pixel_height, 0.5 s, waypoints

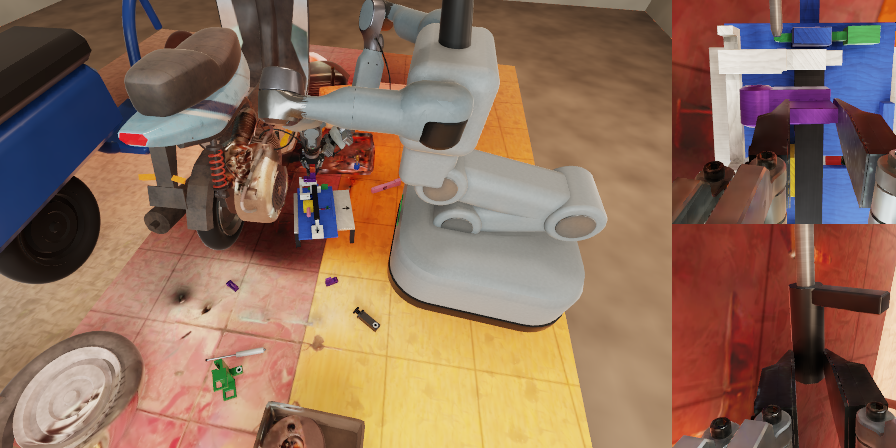R -129 952 1190, -76 64 -7, -64 -76 -7, 15. L -93 892 1019, -4 97 24, 99 2 10, 22. Camera 1126, 0 76 65, 100 0 0

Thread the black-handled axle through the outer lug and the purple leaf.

R307158176501500500485 L313174235500500500478
